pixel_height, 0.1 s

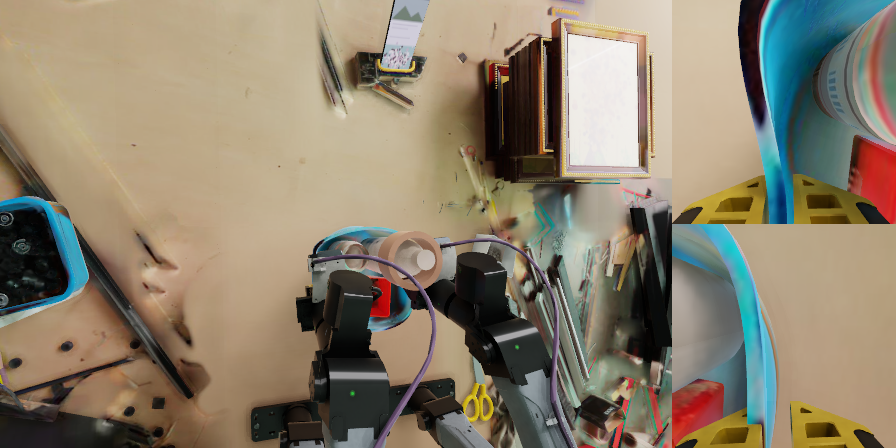R 301 601 -104, -18 95 26, 98 17 7, 8. L 107 577 -120, 3 96 28, 99 -5 9, 6. Camera 723, 23 97 0, 97 -23 0

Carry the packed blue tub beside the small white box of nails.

R433269156514499504492 L342284179515496501494
